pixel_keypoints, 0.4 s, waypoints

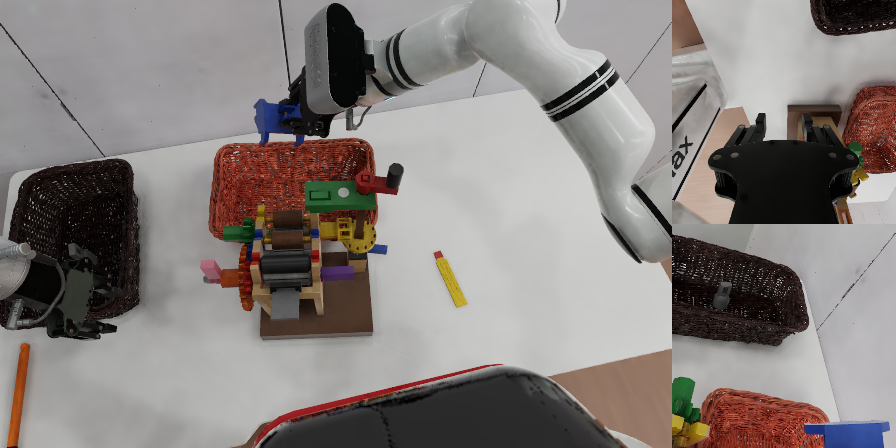R -61 -150 622, -65 8 75, -7 -100 4, 22. L -280 103 556, 26 42 87, -4 -89 45, 38. Camera 792, 0 -45 -89

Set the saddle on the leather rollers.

R476312440430383459429361463 L186579500275590502266665498
